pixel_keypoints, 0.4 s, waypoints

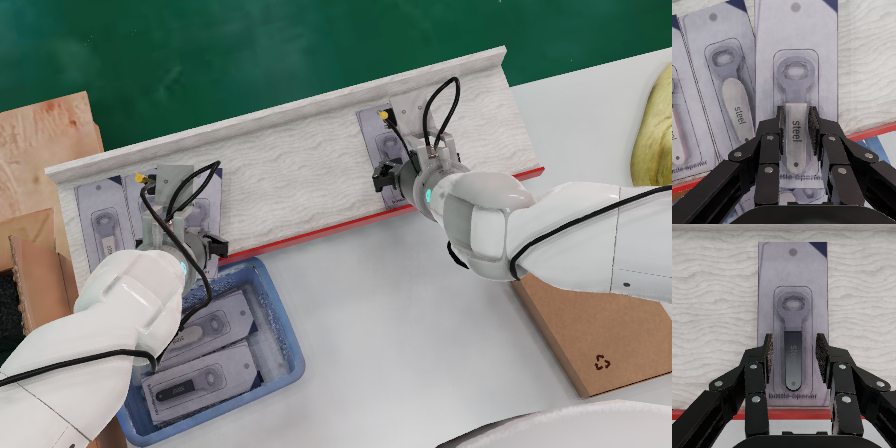R 93 -90 1131, -14 -22 97, 96 -27 7, 35. L -199 17 1094, -4 -14 99, 100 2 5, 20. Camera 1201, 0 -28 -96

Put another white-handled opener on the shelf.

R584426500547412500580399499 L366507514373485511360490510
